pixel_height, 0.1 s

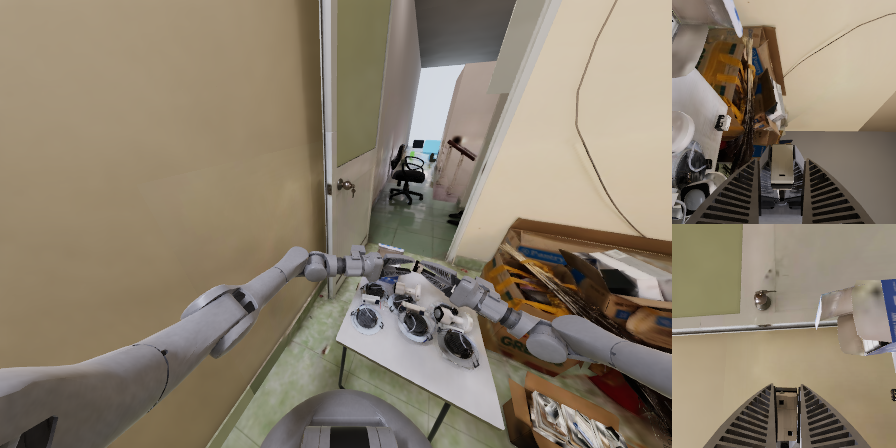R 314 479 511, -70 -10 71, -13 99 1, 21. L 260 472 509, 98 12 12, 13 -99 -1, 41. Base. Camera 686, 0 50 86, 100 1 0

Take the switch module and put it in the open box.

R423267207500500500488 L409266214500500500501 B500500500
